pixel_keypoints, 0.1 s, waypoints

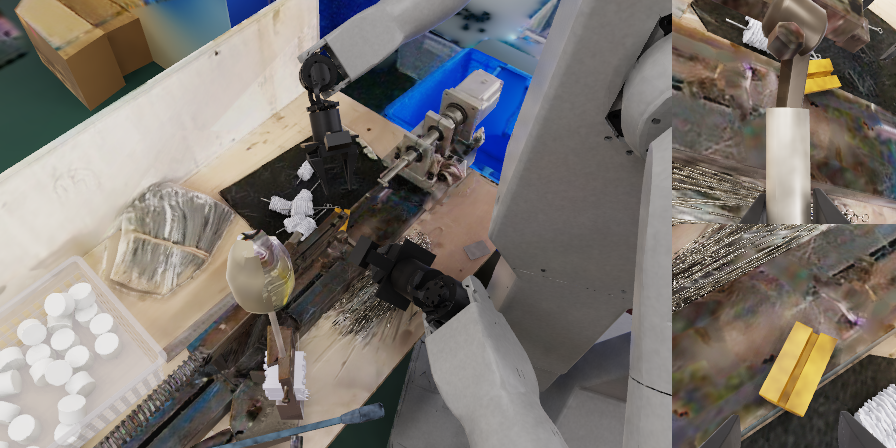R 3 -72 1055, 19 96 19, -97 21 -14, 43. L 73 60 944, -42 -24 88, 49 -87 -1, 21. Camera 893, 0 -57 -82

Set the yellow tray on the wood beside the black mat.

R489348499518437499483448499 L583587513549538510540565511
